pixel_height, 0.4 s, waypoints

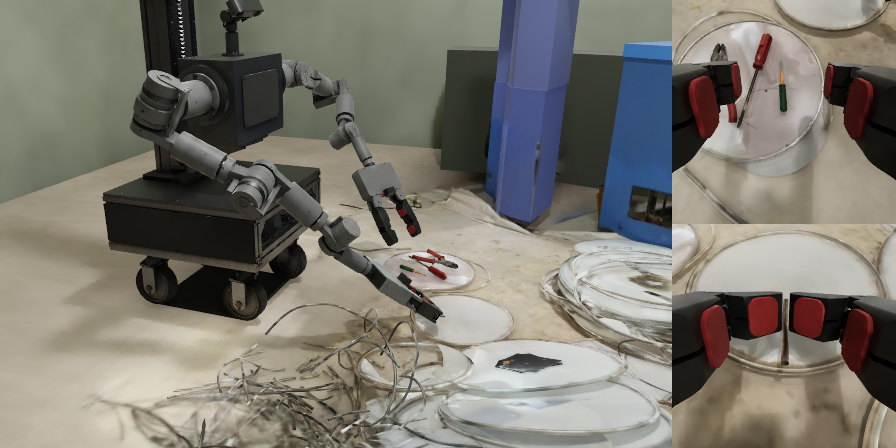R 311 908 1686, 74 61 26, 32 2 -95, 2. L 249 806 2077, 42 79 -45, -76 3 -65, 106. Camera 952, 0 34 94, 100 0 0

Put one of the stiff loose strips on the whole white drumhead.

R435310053500499500543 L403236148500500499500
